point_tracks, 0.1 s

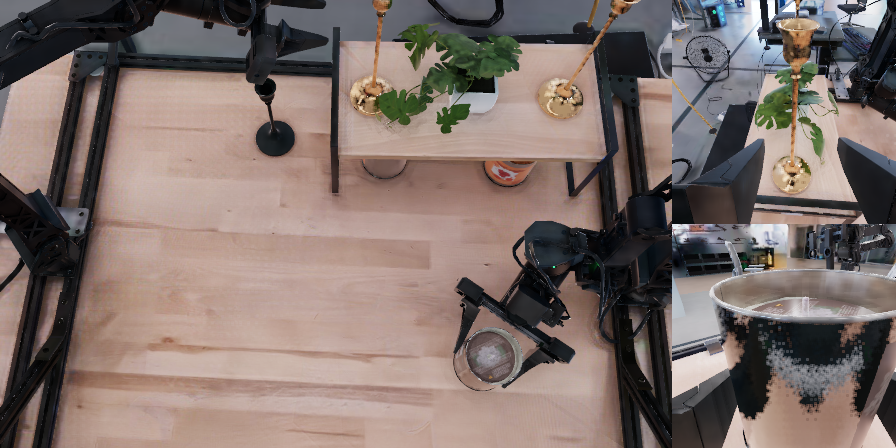R 206 195 898, -58 81 -9, -81 -56 19, 76. L -24 -249 791, 91 9 40, 5 94 -33, 49. Camera 999, 0 -33 -94
0: (530.1, 293.3, 0.909)
1: (512.4, 384.1, 0.889)
2: (454.2, 343.3, 0.907)
10: (221.1, -0.2, 0.743)
11: (318.0, 45.9, 0.779)
12: (315.6, -1.1, 0.802)

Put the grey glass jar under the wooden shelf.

0: (528.3, 286.4, 0.903)
1: (490.2, 368.4, 0.887)
2: (446.6, 324.7, 0.907)
10: (221.1, -0.3, 0.743)
11: (318.0, 46.0, 0.779)
12: (315.6, -1.4, 0.802)
